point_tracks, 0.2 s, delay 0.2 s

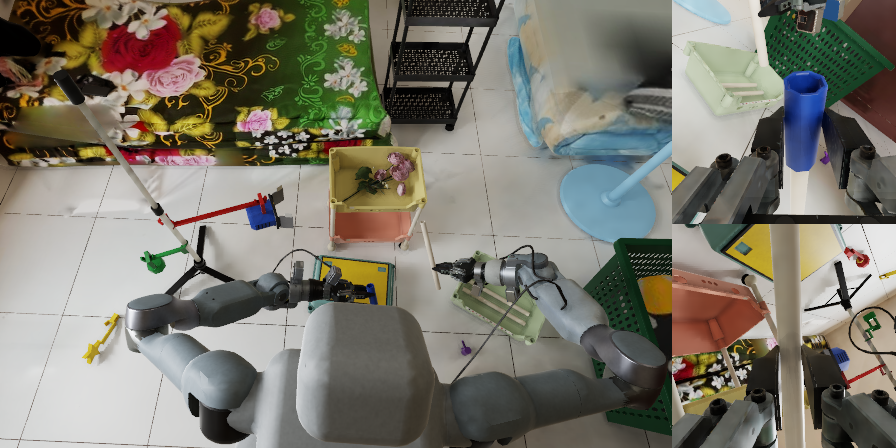R 312 136 1309, -80 -2 60, -52 51 -69, 14. L 105 206 1264, 99 6 15, 11 45 -89, 23. Camera 1535, 2 -45 -89
0: (474.4, 270.7, 1.238)
1: (437.9, 264.3, 1.321)
2: (434.0, 270.7, 1.297)
10: (331.3, 290.9, 1.246)
11: (372.0, 296.5, 1.244)
12: (369.4, 288.0, 1.283)

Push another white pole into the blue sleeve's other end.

0: (460.3, 270.9, 1.226)
1: (421.3, 263.7, 1.290)
2: (419.4, 267.3, 1.274)
10: (331.4, 291.0, 1.245)
11: (371.4, 294.2, 1.254)
12: (370.2, 290.3, 1.272)
